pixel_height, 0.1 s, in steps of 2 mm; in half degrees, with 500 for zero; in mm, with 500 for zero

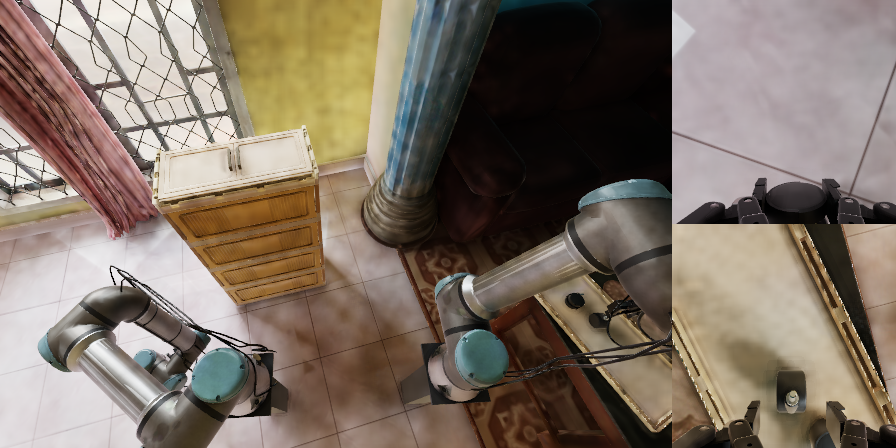R 873 1005 305, 0 100 0, -100 0 0, 57. L -684 1537 214, 0 100 0, 56 0 -83, 49. Camera 1628, 0 84 54, 100 0 0

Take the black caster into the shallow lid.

R616313312499496503506 L182371045502505500460
